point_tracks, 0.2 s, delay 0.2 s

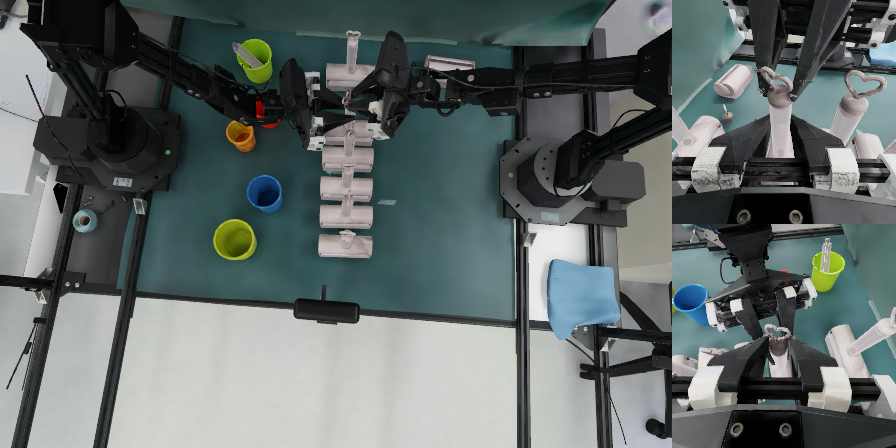R 32 -238 790, -81 -8 58, 24 -95 19, 20. L 28 -229 837, 98 -4 22, 9 97 -21, 17. Camera 901, 1 -20 -98
0: (409.0, 95.0, 0.720)
1: (350.1, 110.5, 0.786)
2: (354.7, 92.0, 0.794)
10: (291.2, 111.1, 0.811)
11: (350.6, 120.7, 0.833)
12: (348.8, 103.9, 0.841)

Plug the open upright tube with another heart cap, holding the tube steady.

0: (415.7, 106.4, 0.750)
1: (353.3, 107.5, 0.791)
2: (355.7, 98.3, 0.795)
10: (291.2, 111.4, 0.811)
11: (350.2, 116.9, 0.834)
12: (349.3, 108.0, 0.839)
